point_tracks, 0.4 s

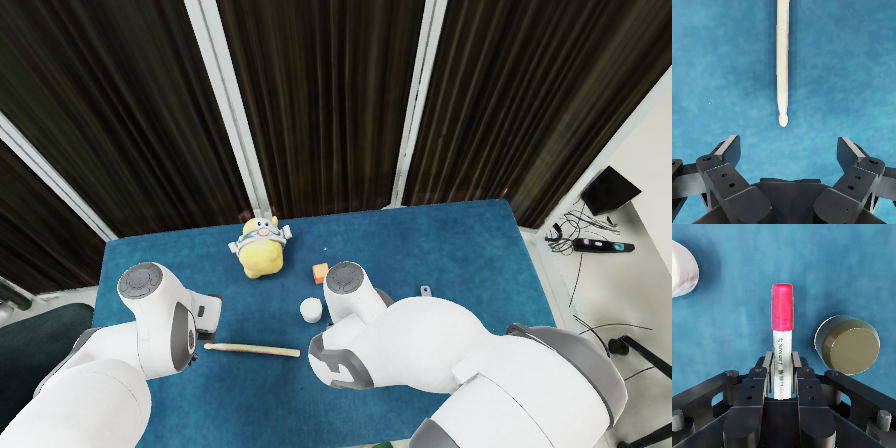R 48 267 1060, 10 53 84, 99 -15 -2, 15. L -307 249 982, 1 49 87, -8 87 -49, 85. Camera 1110, -1 -49 -87
0: (352.7, 318.0, 0.958)
1: (348.9, 336.3, 1.060)
2: (363.3, 334.2, 1.059)
10: (181.4, 319.7, 0.877)
11: (192.7, 360.0, 0.956)
12: (203.5, 313.2, 1.007)

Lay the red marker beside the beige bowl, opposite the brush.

0: (348.6, 318.4, 0.986)
1: (348.5, 335.8, 1.087)
2: (356.5, 334.6, 1.087)
10: (181.5, 319.6, 0.877)
11: (192.7, 359.9, 0.956)
12: (203.5, 313.0, 1.007)
